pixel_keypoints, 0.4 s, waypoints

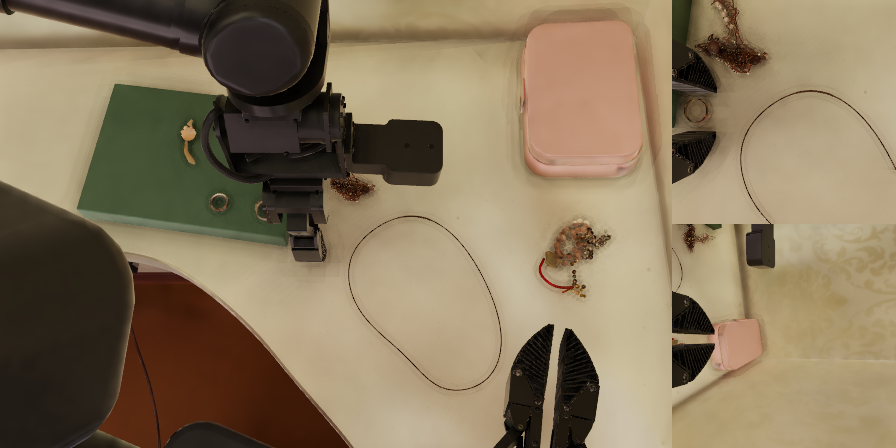R 164 92 671, 24 -77 59, 97 19 -14, 8. L -22 5 925, 9 37 93, -4 93 -37, 35. Camera 870, -9 -37 -93

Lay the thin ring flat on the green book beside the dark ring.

R701887500702679500733688501 L465437501478550500481470502
